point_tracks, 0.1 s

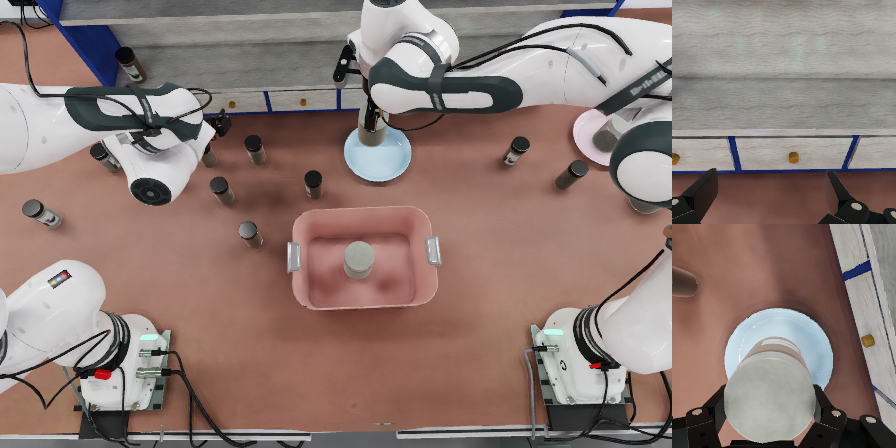R 95 -257 1017, 1 34 94, 29 -90 32, 71. L -317 -269 1023, 3 -62 78, 100 0 -4, 89. Camera 1045, -1 -35 -94
0: (379.6, 84.8, 0.904)
1: (370.3, 133.0, 1.002)
2: (380.2, 102.0, 1.032)
10: (190.2, 135.2, 0.929)
11: (227.5, 112.5, 1.021)
12: (183.1, 112.8, 1.025)

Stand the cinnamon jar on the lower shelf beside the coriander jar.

0: (382.5, 79.4, 0.880)
1: (377.0, 122.9, 0.984)
2: (378.6, 104.6, 1.001)
10: (198.2, 141.5, 0.918)
11: (234.5, 116.8, 1.009)
12: (189.1, 115.6, 1.010)
